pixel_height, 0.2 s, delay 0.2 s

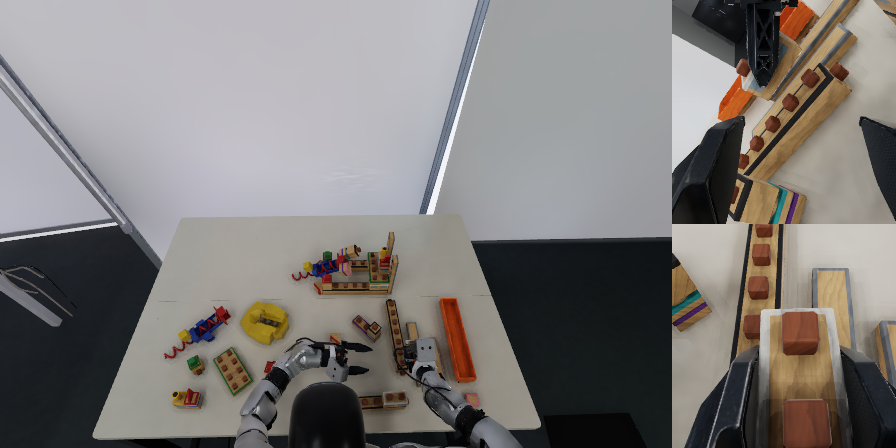R 220 943 372, -10 54 84, 99 5 9, 31. L 86 931 336, 98 21 2, -15 79 -59, 58. Camera 1015, 0 74 67, 100 0 0

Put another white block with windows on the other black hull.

R414348073503504496487 L356359090500500500501
